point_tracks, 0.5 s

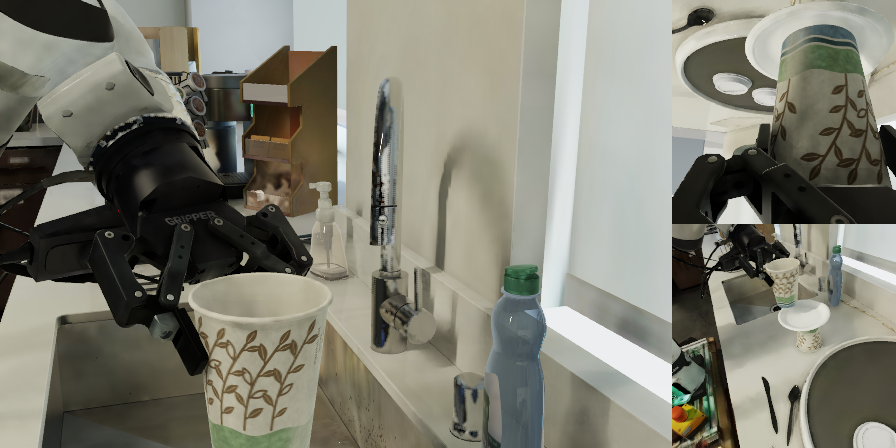R -51 78 471, 51 74 -44, 76 -14 64, 78. Camera 416, 0 -97 -24
0: (176.6, 208.3, 0.524)
1: (187.3, 367.5, 0.440)
2: (315.2, 329.3, 0.502)

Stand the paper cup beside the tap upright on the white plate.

0: (183.5, 205.3, 0.520)
1: (202.4, 366.4, 0.438)
2: (327.0, 323.8, 0.502)
